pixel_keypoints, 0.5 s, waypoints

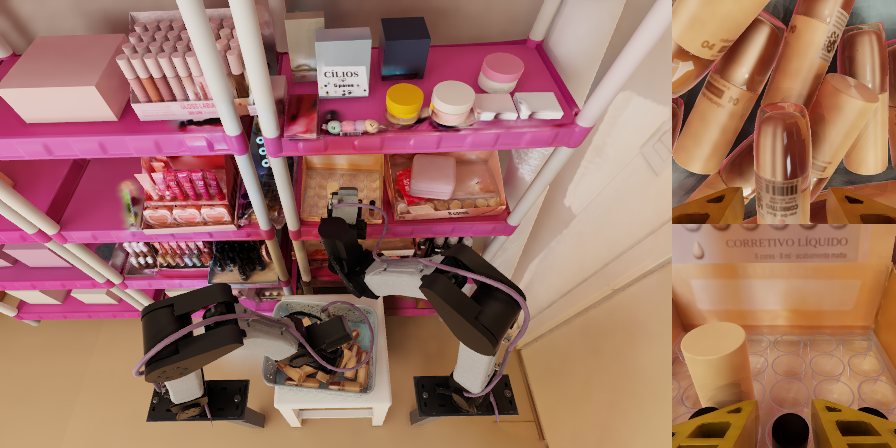R 22 -51 843, 5 -74 67, 100 2 -5, 23. L -22 333 875, 26 46 85, 89 23 -39, 35. Camera 742, -2 -55 -84

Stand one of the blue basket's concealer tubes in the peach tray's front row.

R505551458500488462515489462 L479690528502708525486697522
